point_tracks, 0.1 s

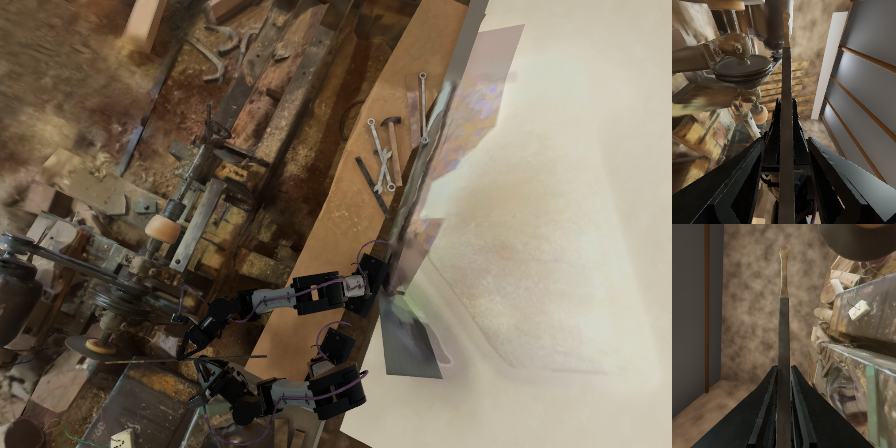R -417 357 989, -66 73 -21, -13 16 98, 13. L -368 375 993, -75 -67 2, 12 -16 -98, 46. Camera 1344, 0 -17 -99
0: (214.5, 320.9, 1.014)
1: (180.7, 356.6, 0.973)
2: (184.2, 354.3, 1.005)
10: (233.7, 391.0, 0.990)
11: (198.1, 363.9, 0.960)
12: (203.9, 358.9, 1.025)

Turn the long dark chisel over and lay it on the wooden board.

0: (214.5, 320.9, 1.013)
1: (181.4, 356.1, 0.979)
2: (183.5, 354.7, 0.999)
10: (233.4, 390.1, 0.990)
11: (197.5, 363.3, 0.960)
12: (203.1, 358.6, 1.023)
